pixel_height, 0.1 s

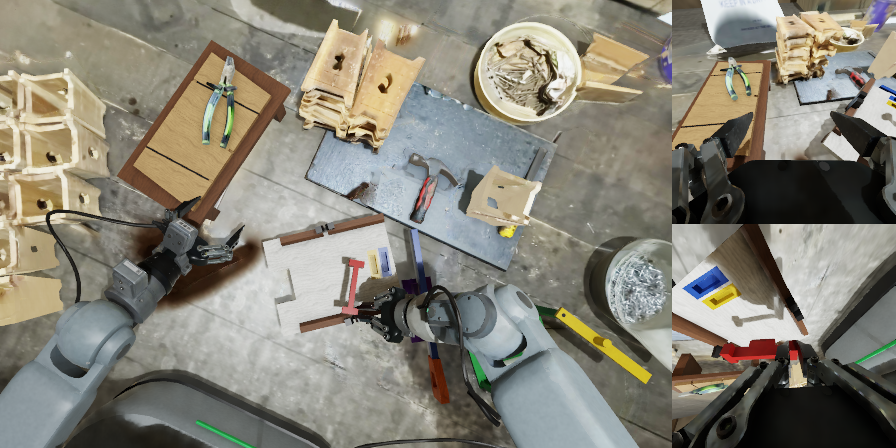R 41 783 -97, -59 81 -7, -15 -19 -97, 12. L -218 772 97, 45 57 69, 84 -1 -54, 101. Camera 1003, 0 100 9, 100 0 0

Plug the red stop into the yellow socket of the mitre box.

R375297188512481499488
